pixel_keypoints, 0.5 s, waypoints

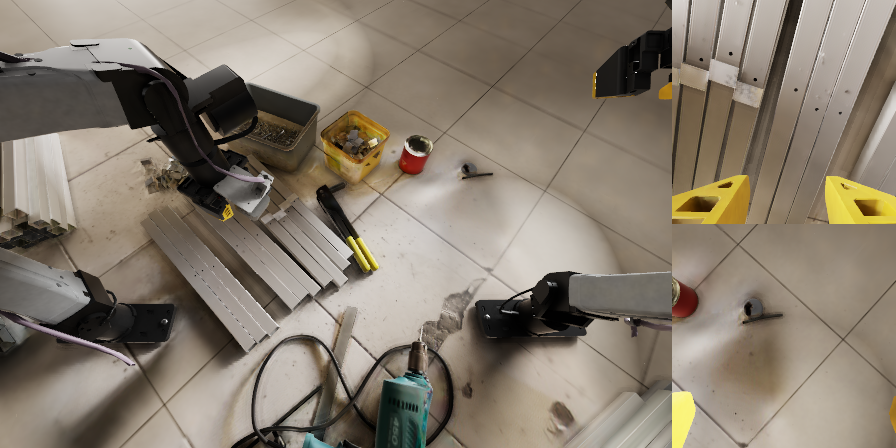R 434 -194 380, 0 -2 100, 100 1 0, 94. L -189 -40 493, 7 48 88, -47 79 -39, 36. Camera 552, 2 -47 -88

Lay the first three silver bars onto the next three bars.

R897212500 L335445449355522457384489462
